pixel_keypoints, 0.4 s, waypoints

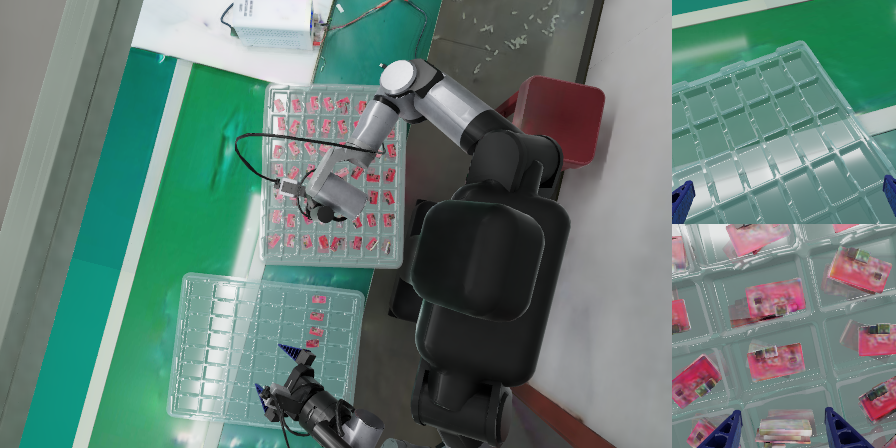R -56 -74 1292, -26 -4 96, 24 -97 3, 46. L -153 328 1118, -71 -39 59, 50 -87 2, 103. Camera 1360, 0 -5 -100

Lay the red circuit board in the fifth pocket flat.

R516469513488477500495446500
